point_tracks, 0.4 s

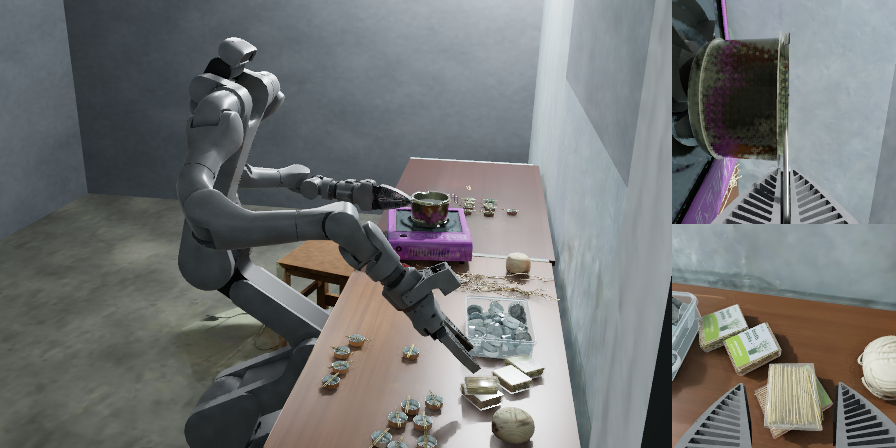R 281 277 1466, 67 70 25, -1 35 -94, 73. L 230 -74 2238, 90 15 -40, 1 -94 -34, 4. Base. Camera 866, 0 -94 -34
0: (433.6, 317.5, 1.437)
1: (466.1, 344.4, 1.510)
2: (473.5, 367.7, 1.423)
10: (373.0, 195.7, 2.286)
11: (407.8, 197.3, 2.234)
12: (407.5, 204.4, 2.242)
base: (0.000, 0.000, 0.000)

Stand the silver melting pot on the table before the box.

0: (433.6, 317.5, 1.437)
1: (466.1, 344.3, 1.511)
2: (473.5, 368.0, 1.422)
10: (373.2, 178.3, 2.266)
11: (408.3, 179.6, 2.215)
12: (408.1, 185.7, 2.222)
